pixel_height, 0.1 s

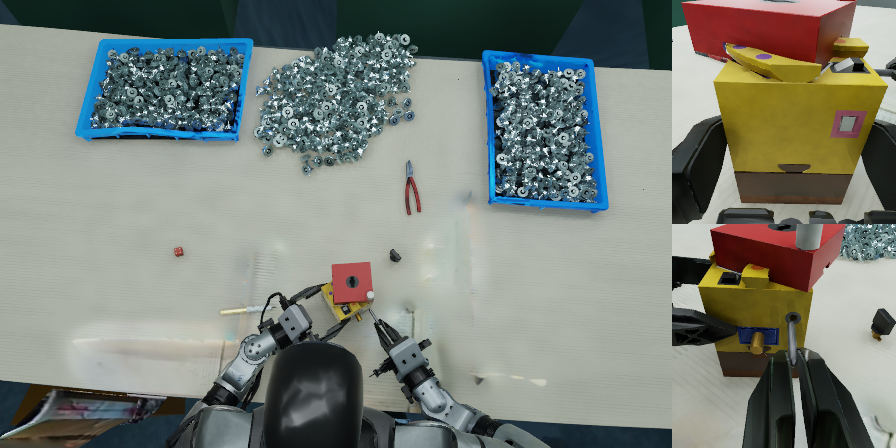R 93 1081 153, -52 24 82, 84 -2 54, 4. L 7 1095 196, 85 8 52, 52 0 -85, 72. Camera 1158, 1 95 31, 100 -1 0

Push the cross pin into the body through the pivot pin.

R379324075502501498496 L335304063500500500459
